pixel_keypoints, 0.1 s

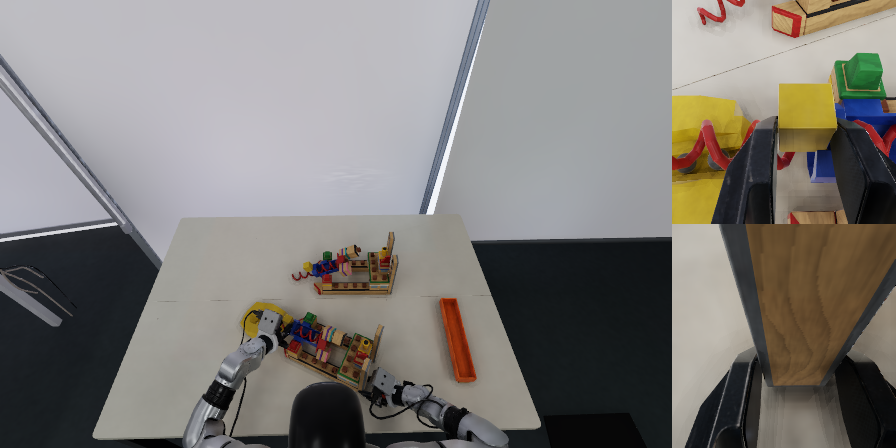R 79 457 923, -78 9 63, 41 -68 61, 31. L -145 292 966, 40 -22 89, 90 29 -33, 24. Camera 1015, 0 -67 -74

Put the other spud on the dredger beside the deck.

R562754504521748507527728499 L425678501453649504444643499
